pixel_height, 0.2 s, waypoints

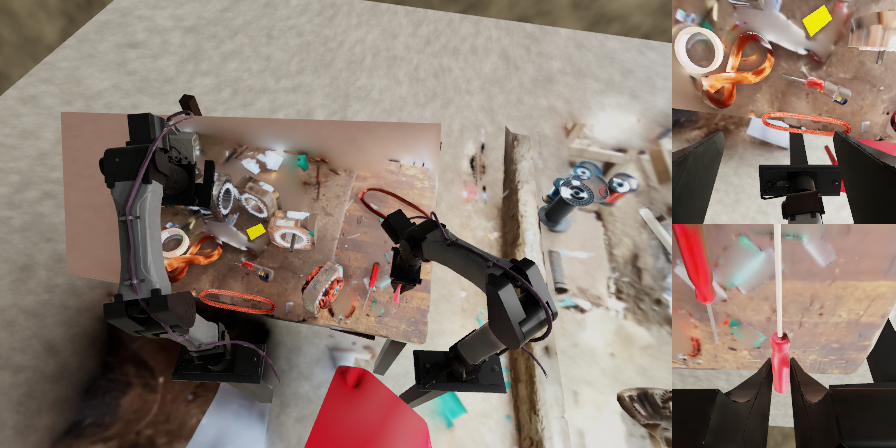R 180 908 367, -4 100 5, 98 5 -20, 14. L -325 660 473, 1 87 50, 100 1 -4, 87. Camera 982, 1 85 53, 100 -1 0

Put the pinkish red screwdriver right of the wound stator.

R384296050499502499486 L192202321
